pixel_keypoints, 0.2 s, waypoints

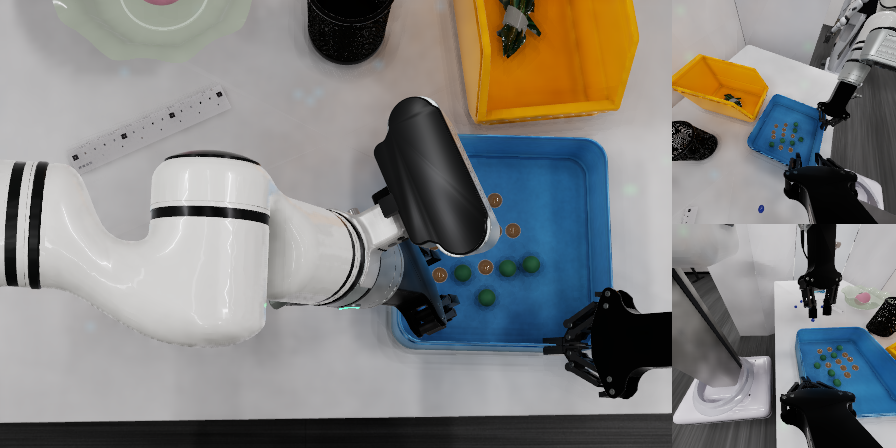R 192 107 801, -69 14 71, 2 -98 21, 3. L 79 45 732, 43 12 90, 35 89 -29, 27. Camera 850, 3 -22 -98

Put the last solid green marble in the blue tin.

R848672500719698500718667499 L478557492556611494543535489
